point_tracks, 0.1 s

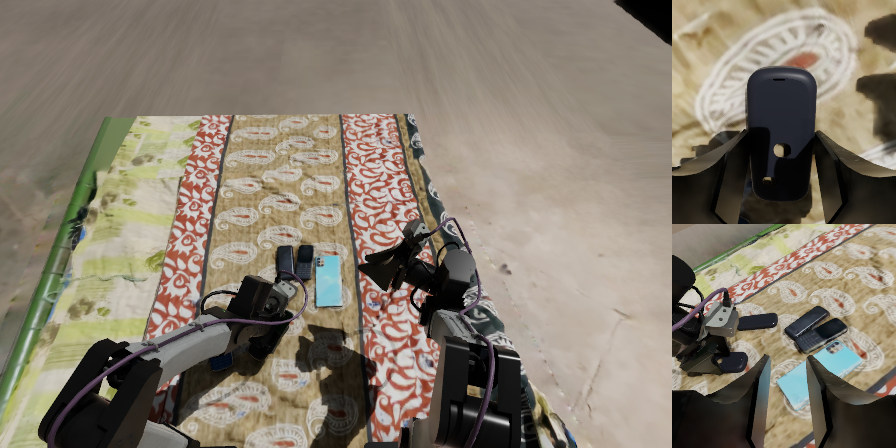R 70 85 784, -87 -40 28, 47 -54 70, 29. L -165 275 880, 26 23 94, 83 44 -34, 52. Camera 881, 1 -62 -79
0: (417.9, 286.4, 0.751)
1: (362.7, 269.3, 0.767)
2: (371.7, 255.7, 0.802)
10: (245.7, 337.8, 0.768)
11: (281.0, 342.1, 0.868)
12: (259.0, 326.4, 0.892)

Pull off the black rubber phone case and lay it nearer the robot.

0: (417.9, 286.4, 0.751)
1: (362.7, 269.2, 0.767)
2: (371.6, 255.8, 0.802)
10: (245.4, 337.4, 0.767)
11: (274.2, 336.5, 0.875)
12: (264.4, 329.8, 0.885)
